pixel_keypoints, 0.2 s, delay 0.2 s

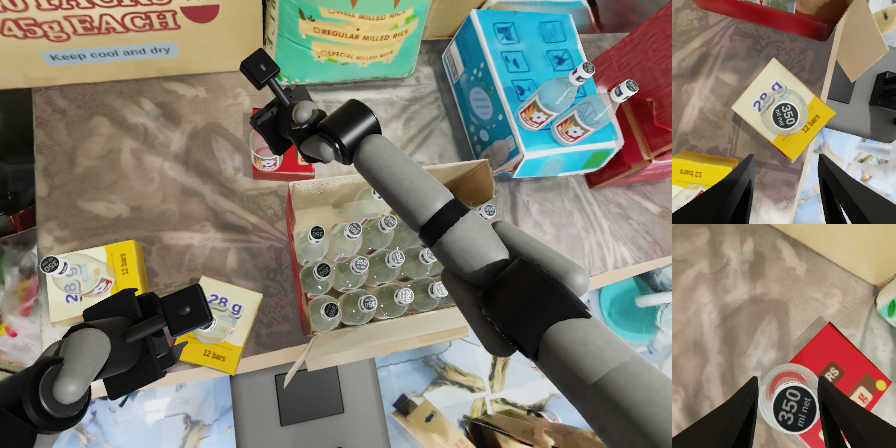R -125 -182 679, -61 -24 75, 65 -69 32, 37. L -208 135 501, 23 10 97, 41 89 -18, 40. Camera 822, 17 -27 -95

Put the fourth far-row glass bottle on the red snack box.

R468345485417359488443326490 L262688500346694499329623501
